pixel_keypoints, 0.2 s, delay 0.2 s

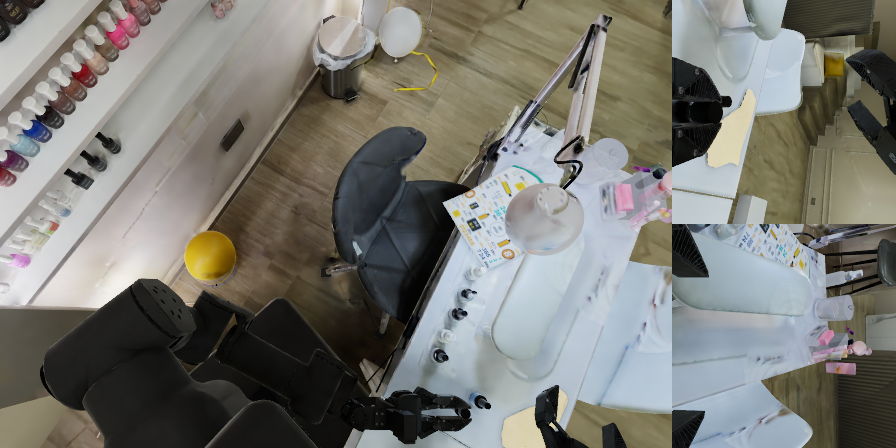R 462 328 708, 47 -53 71, 82 55 -14, 108. L 273 403 813, 98 10 19, -5 97 -25, 20. Camera 977, 0 -24 -97

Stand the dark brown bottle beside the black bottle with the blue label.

L574780520626788522625773515
